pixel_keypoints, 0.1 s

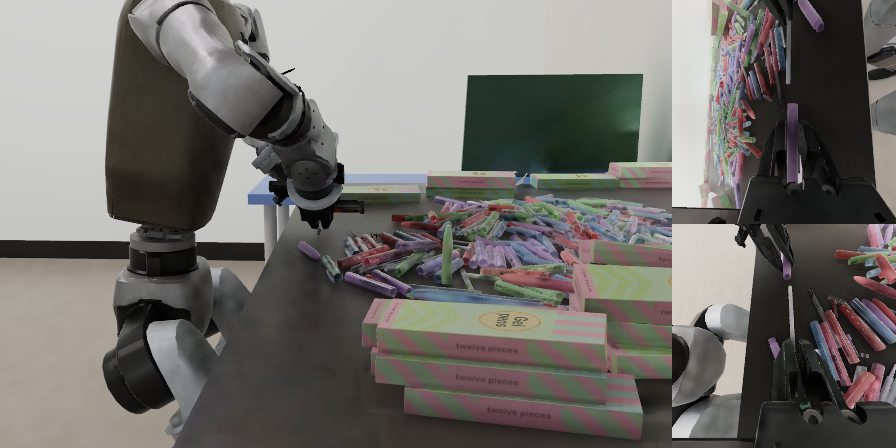R -22 0 1023, 6 46 89, 100 1 -7, 4. L -22 -22 1150, 55 71 -43, -71 67 20, 11. Camera 258, -1 -98 -22

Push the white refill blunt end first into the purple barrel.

R475433499474503499490504499 L442396498479484496488470498
